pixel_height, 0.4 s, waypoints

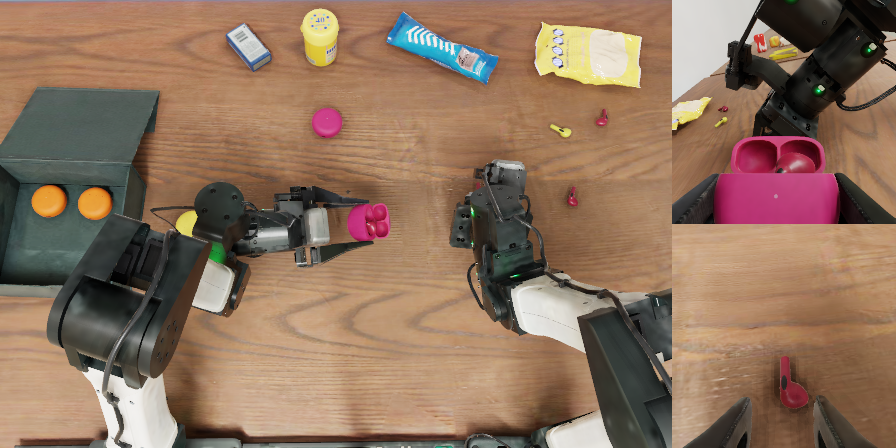R 222 864 338, 8 64 77, 99 0 -11, 30. L 37 769 268, 99 2 10, 10 22 -97, 49. Camera 906, 1 94 33, 100 -1 0

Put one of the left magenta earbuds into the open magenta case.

R483198014499498499501 L361223137500500500493
